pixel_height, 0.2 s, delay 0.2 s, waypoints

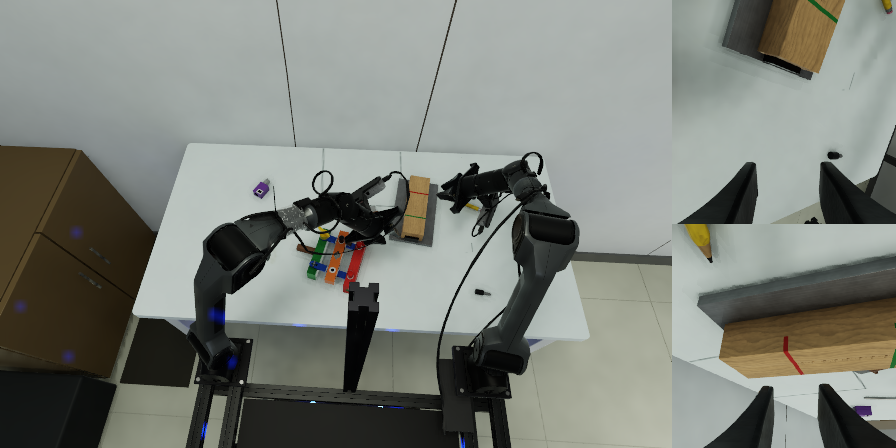R 299 915 623, -57 75 33, -47 3 -88, 25. L 127 878 465, 63 77 5, 76 -63 17, 35. Camera 1016, -1 87 49, 100 1 0

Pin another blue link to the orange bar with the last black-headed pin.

R460190107499510501501 L413242123526525493501
